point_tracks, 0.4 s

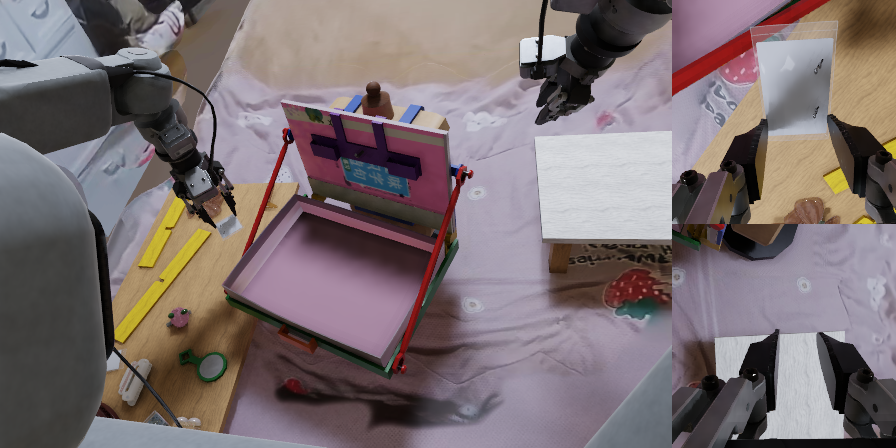R 291 -159 730, -2 28 96, 10 -95 28, 27. L -211 -12 966, 25 63 73, -83 53 -17, 38. Camera 860, -22 -64 -74
0: (581.8, 62.2, 0.615)
1: (541.6, 126.8, 0.723)
2: (541.3, 97.0, 0.737)
10: (194.3, 172.5, 0.878)
11: (209.9, 226.2, 0.961)
12: (236.9, 209.6, 0.971)

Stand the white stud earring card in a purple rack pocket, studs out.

0: (572.3, 78.2, 0.614)
1: (535.8, 138.5, 0.725)
2: (531.0, 102.4, 0.737)
10: (194.0, 174.9, 0.843)
11: (220.3, 230.2, 0.917)
12: (229.8, 224.1, 0.922)
